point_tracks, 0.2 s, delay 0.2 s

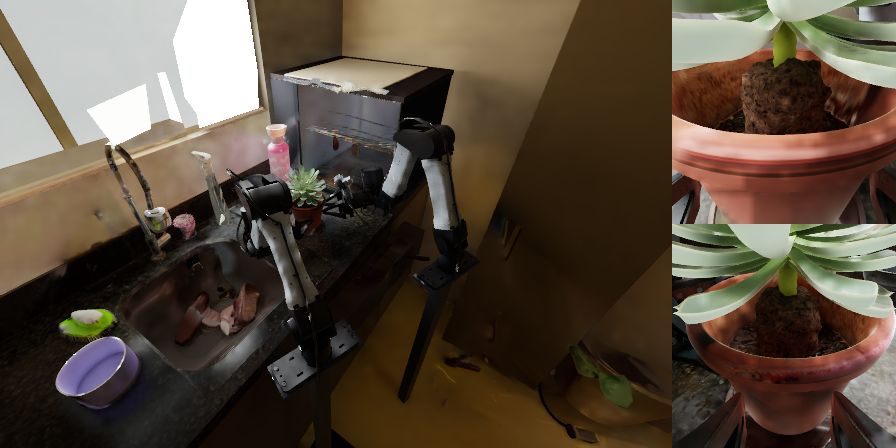R -34 -59 1016, -98 21 7, -7 -60 80, 49. L -124 -28 1002, 68 -40 61, 73 38 -56, 94. Camera 661, 0 -79 -62
0: (360.2, 199.5, 1.007)
1: (326.6, 212.7, 0.988)
2: (325.8, 201.7, 1.043)
10: (270.7, 230.3, 0.929)
11: (310.9, 222.3, 0.970)
12: (288.9, 209.9, 1.034)

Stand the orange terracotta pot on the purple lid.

0: (359.9, 201.7, 1.008)
1: (326.4, 215.2, 0.990)
2: (325.5, 204.2, 1.045)
10: (272.0, 231.2, 0.934)
11: (310.3, 222.7, 0.979)
12: (292.7, 211.1, 1.031)
